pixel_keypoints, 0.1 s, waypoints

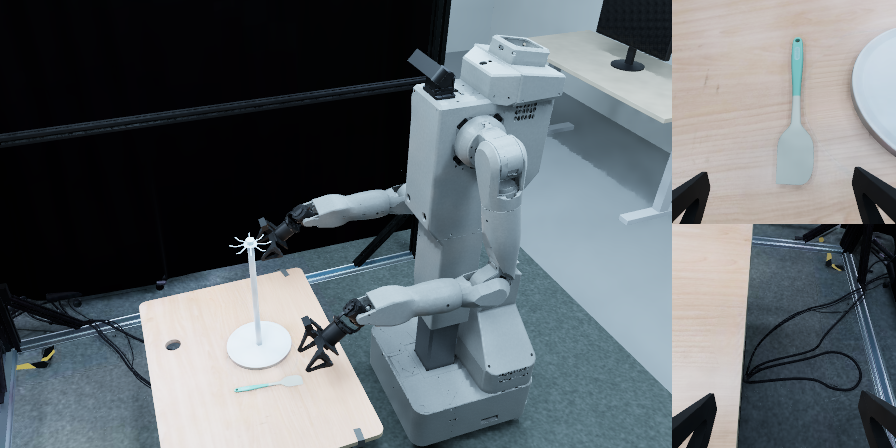R -277 95 2262, -77 60 21, -32 -65 69, 89. L -91 400 1819, -73 67 10, -28 -43 86, 89. Base. Camera 1447, 0 -83 -56

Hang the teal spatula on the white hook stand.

R450509500 L499663500465687498474719503 B499500500
